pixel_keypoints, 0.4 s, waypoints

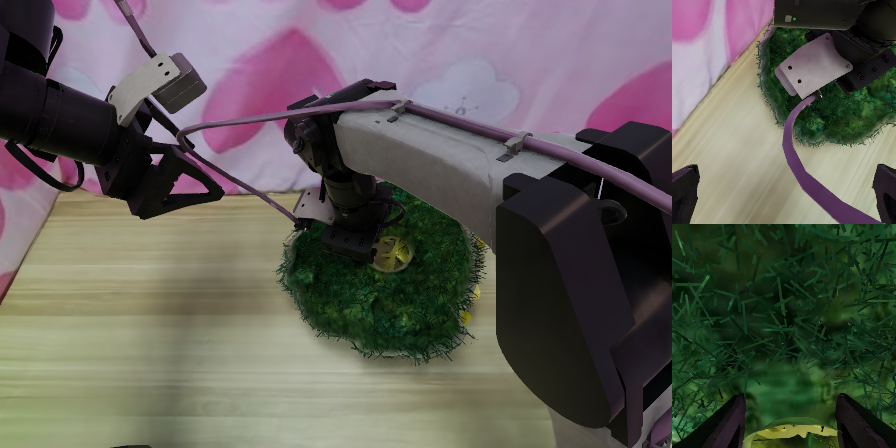R 42 31 560, 17 51 85, 36 -83 43, 46. L -153 -62 411, 61 19 77, 54 62 -57, 90. Camera 578, -4 -54 -84

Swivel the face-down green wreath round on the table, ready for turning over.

R501473518508568512522516509 L234349503378457505344377502
